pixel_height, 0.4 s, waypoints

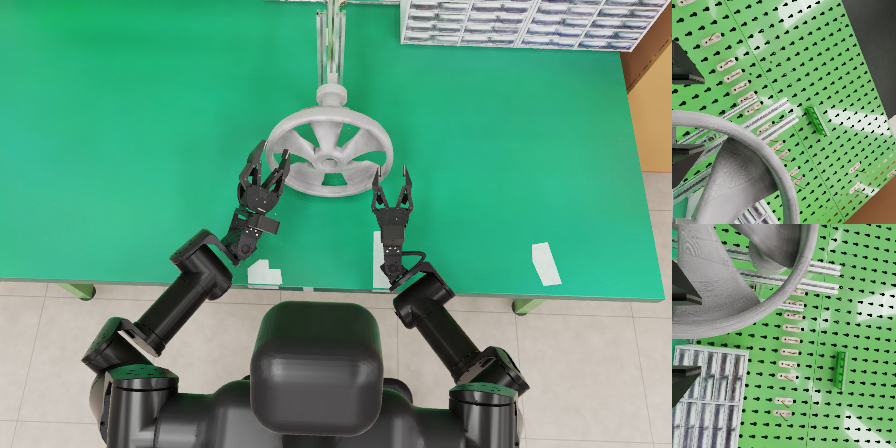R 139 1149 583, -1 -25 97, 99 -12 -2, 49. L -120 1085 603, 35 -35 87, 84 53 -12, 48. Camera 1324, 1 93 37, 100 -1 0

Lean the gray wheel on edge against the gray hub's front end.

R391184177499499500499 L275162240499501500501
